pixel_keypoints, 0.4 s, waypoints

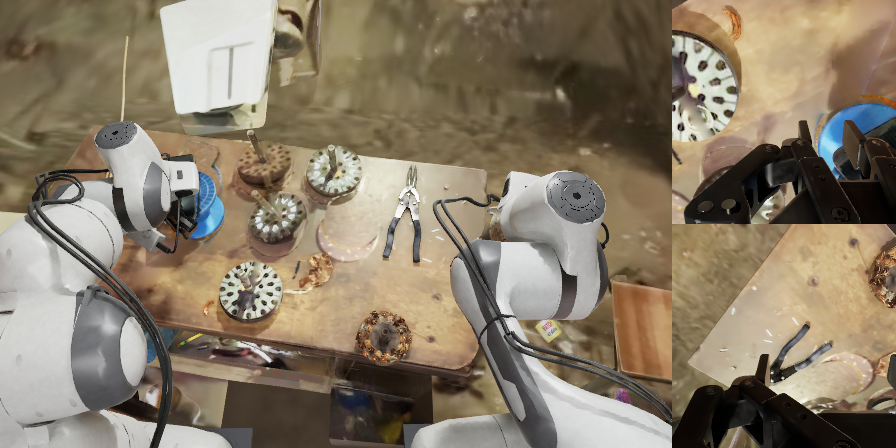R 261 59 927, -5 27 96, -86 47 -18, 88. L -341 13 1136, 4 46 88, -83 -48 29, 31. Camera 1170, -2 -45 -89

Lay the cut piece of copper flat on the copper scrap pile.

R647538559646546552614606536 L348571512355590513372613510
